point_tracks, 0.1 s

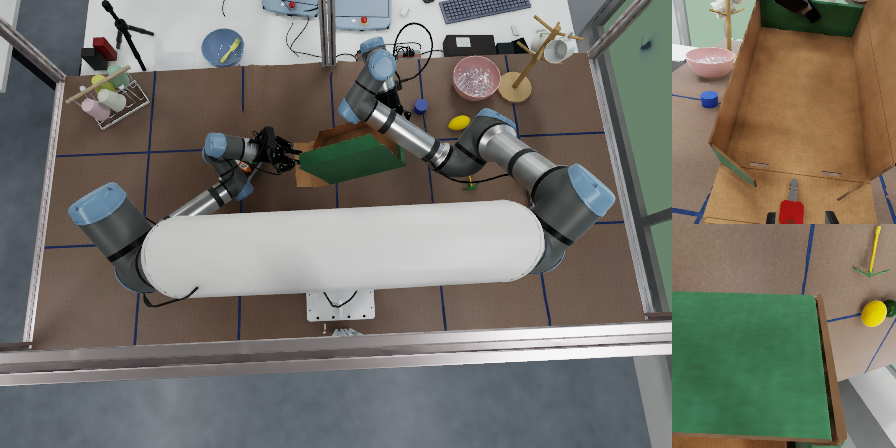R 211 -289 1378, 33 81 48, 92 -18 -34, 10. L -132 -238 1460, 84 5 54, 17 92 -34, 38. Camera 1628, -1 -23 -97
0: (388.7, 104.8, 1.320)
1: (394.1, 139.7, 1.383)
2: (402.7, 137.5, 1.373)
10: (268.2, 152.7, 1.395)
11: (300.5, 164.6, 1.450)
12: (298.2, 150.5, 1.470)

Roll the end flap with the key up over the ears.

0: (388.7, 104.8, 1.320)
1: (395.5, 139.3, 1.381)
2: (401.3, 137.9, 1.374)
10: (260.9, 154.4, 1.403)
11: (294.5, 164.0, 1.450)
12: (289.7, 154.5, 1.486)
